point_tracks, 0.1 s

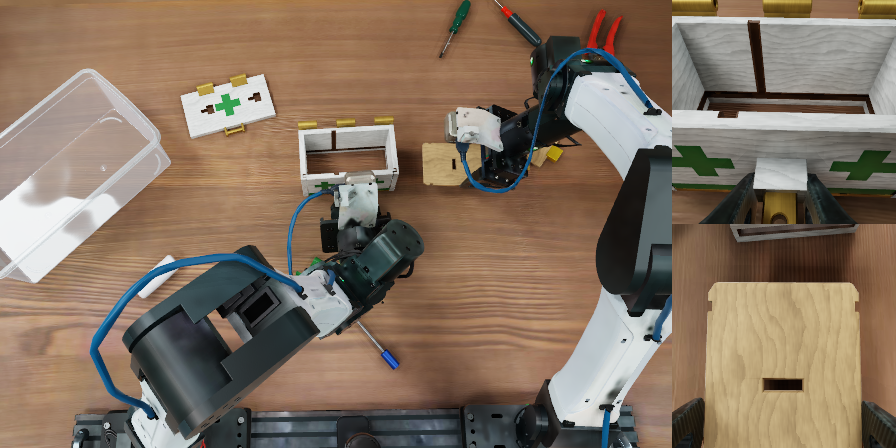R 209 -99 807, -50 25 83, 3 -95 31, 74. L 23 -46 796, -8 -73 68, 100 -9 3, 22. Camera 786, 0 -31 -95
0: (529.0, 131.5, 0.708)
1: (468.9, 189.2, 0.793)
2: (466.0, 135.3, 0.821)
10: (359.1, 253.2, 0.715)
11: (363.8, 193.5, 0.797)
12: (337.1, 195.7, 0.796)

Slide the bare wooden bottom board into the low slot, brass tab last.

0: (529.0, 131.7, 0.708)
1: (468.2, 177.3, 0.799)
2: (466.6, 146.8, 0.815)
10: (360.1, 252.5, 0.713)
11: (363.8, 192.2, 0.794)
12: (338.8, 194.4, 0.793)
